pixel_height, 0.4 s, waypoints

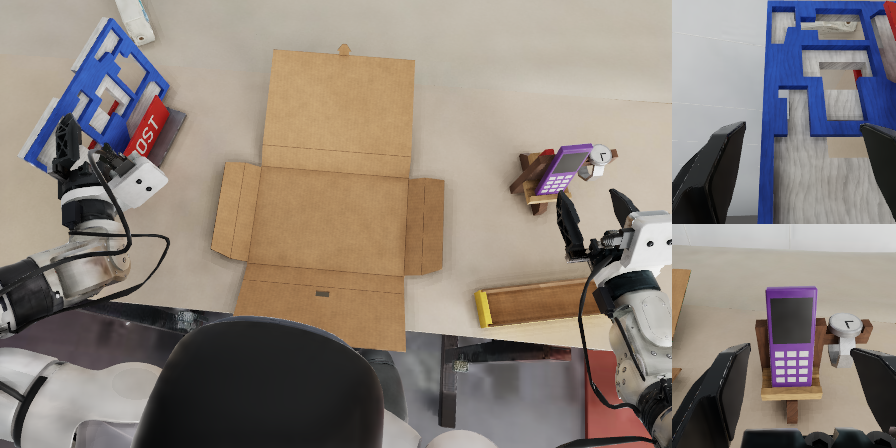R 309 546 199, -10 26 96, 99 1 10, 60. L -317 550 285, -25 14 96, 20 98 -9, 65. Camera 684, 0 96 29, 100 0 0

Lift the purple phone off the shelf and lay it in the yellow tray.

R591192146503498499501 L089136133501499500499
